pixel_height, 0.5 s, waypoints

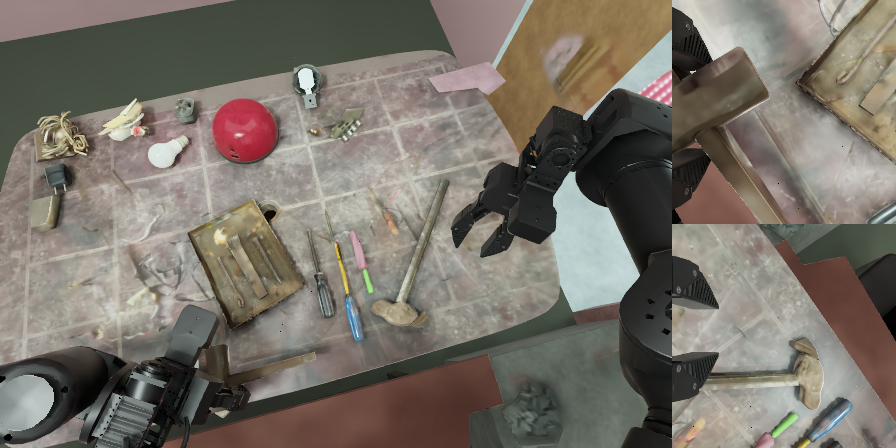R 254 655 197, -13 95 -30, -92 0 39, 42. L -209 695 -48, -1 100 -1, 94 1 -34, 74. Camera 774, 0 94 34, 100 0 0

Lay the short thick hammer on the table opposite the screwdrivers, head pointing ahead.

R472245119500500500501 L217382085501502498460
